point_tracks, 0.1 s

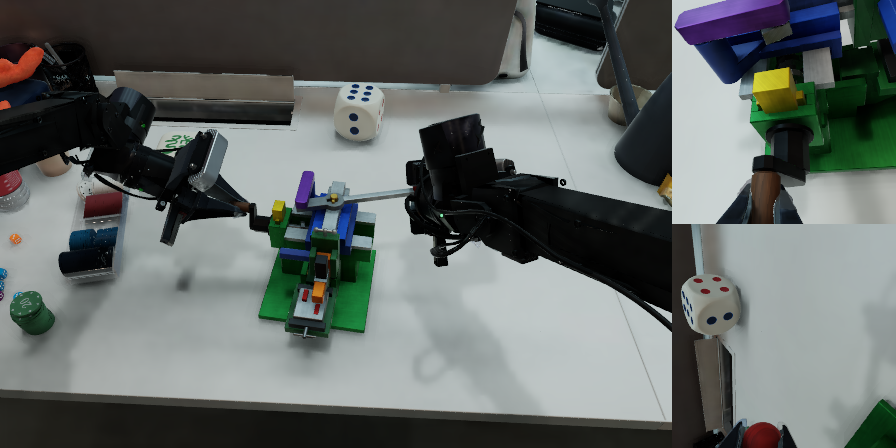R 111 -44 691, -11 -15 98, 8 98 16, 19. L -135 -23 713, 85 35 38, -15 87 -46, 14. Camera 616, 0 -68 -73
0: (447.5, 200.9, 0.573)
1: (417.9, 177.0, 0.688)
2: (419.4, 205.7, 0.694)
10: (152.6, 173.3, 0.667)
11: (235.6, 217.6, 0.706)
12: (241.4, 196.7, 0.721)

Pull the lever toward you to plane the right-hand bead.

0: (455.0, 183.8, 0.591)
1: (413.9, 171.3, 0.704)
2: (416.2, 185.6, 0.708)
10: (152.7, 173.2, 0.667)
11: (236.8, 213.3, 0.709)
12: (240.3, 200.9, 0.718)
